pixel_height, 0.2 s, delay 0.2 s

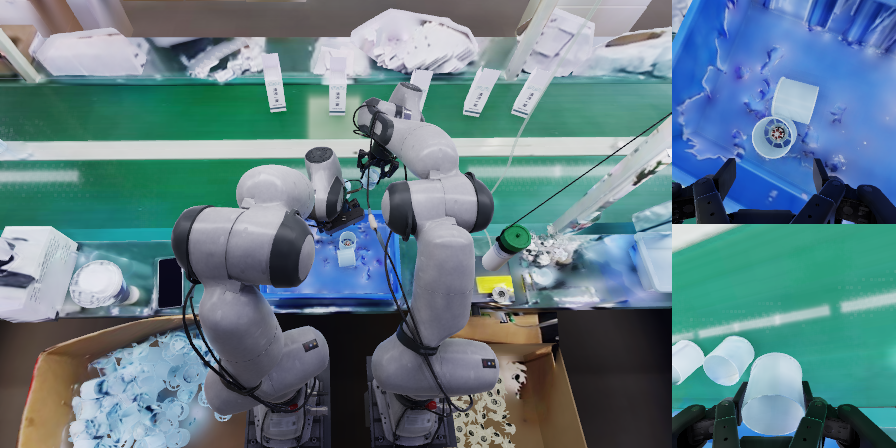R 134 1123 760, -26 93 -26, 95 20 -23, 55. L 34 1110 562, 18 98 -8, -90 13 -41, 78. Camera 1220, 1 89 46, 100 -1 0

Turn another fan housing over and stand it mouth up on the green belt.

R370182069493499486460 L347231105508510514501
